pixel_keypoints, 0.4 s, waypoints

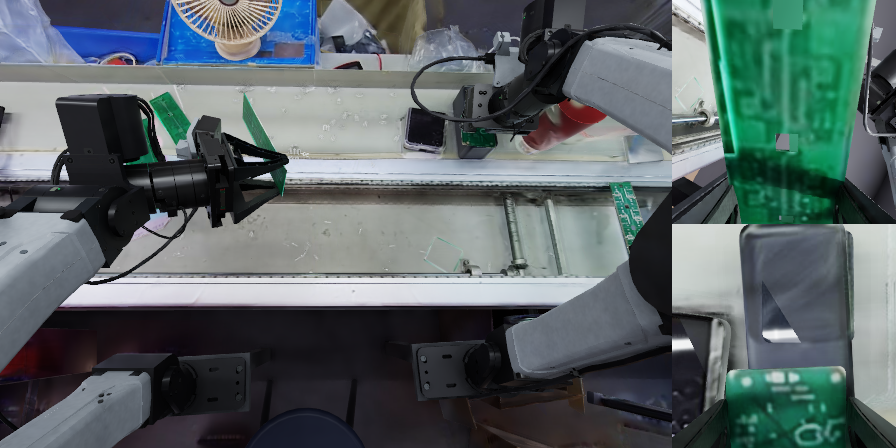R 255 -180 597, -2 -4 100, 100 5 2, 58. L -80 -65 443, 88 -17 44, 23 -66 -72, 46. Camera 684, 3 -30 -95

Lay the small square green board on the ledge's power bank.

R684305503627333501666336501 L350431458452370418453422420
